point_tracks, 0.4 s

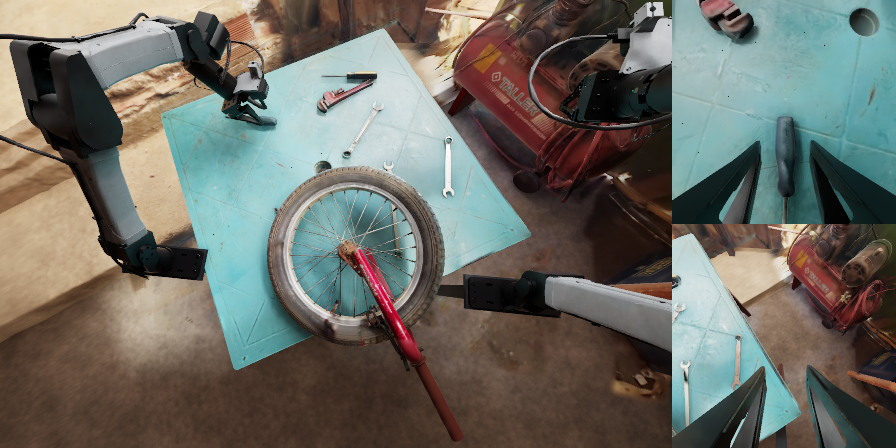R 429 -210 435, 13 -31 94, 99 5 -12, 42. L -211 -309 692, 55 28 78, -11 96 -27, 51. Camera 632, -5 -24 -97
0: (654.5, 91.3, 0.322)
1: (561.1, 104.5, 0.439)
2: (600.6, 104.2, 0.431)
10: (220.9, 81.7, 0.598)
11: (257.8, 124.1, 0.682)
12: (262.7, 102.7, 0.702)

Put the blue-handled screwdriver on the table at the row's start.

0: (586.7, 109.3, 0.373)
1: (522.3, 114.0, 0.488)
2: (557.2, 114.4, 0.479)
10: (220.5, 73.1, 0.571)
11: (253.4, 119.7, 0.668)
12: (258.0, 97.4, 0.686)
